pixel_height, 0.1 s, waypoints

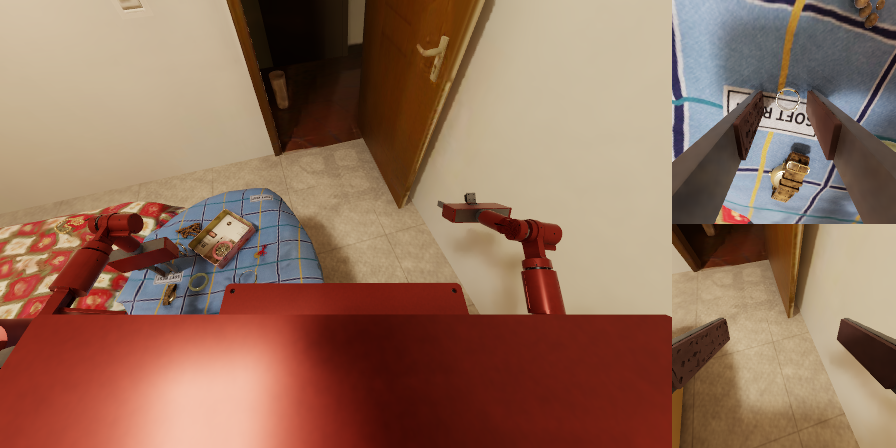R 408 671 494, 0 66 75, 100 0 0, 94. L -630 786 290, -5 100 -5, 94 6 35, 36. Base. Camera 812, -2 85 53, 100 2 0

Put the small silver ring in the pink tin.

R454203141500500500500 L170272021500500500469 B500500500
